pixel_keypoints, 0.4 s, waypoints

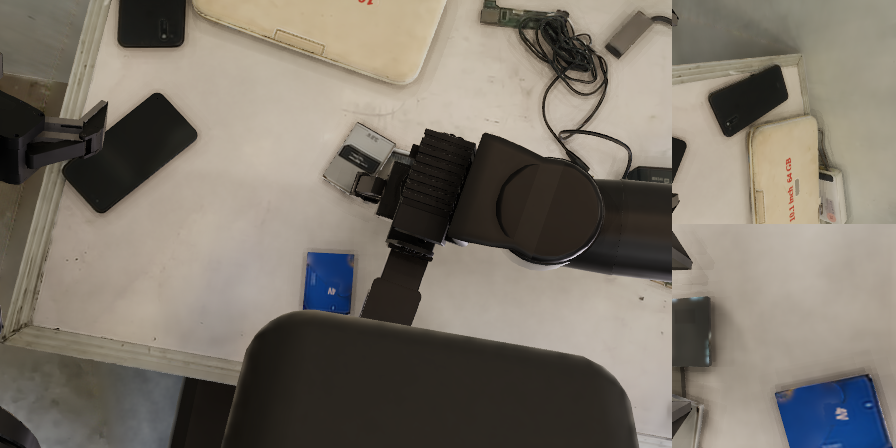R 83 -18 852, 0 3 100, -94 -33 1, 91. L -265 -138 755, 34 -60 72, 91 42 -7, 107. Camera 853, 3 -19 -98

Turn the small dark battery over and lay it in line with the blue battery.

R588464514625500512527449512
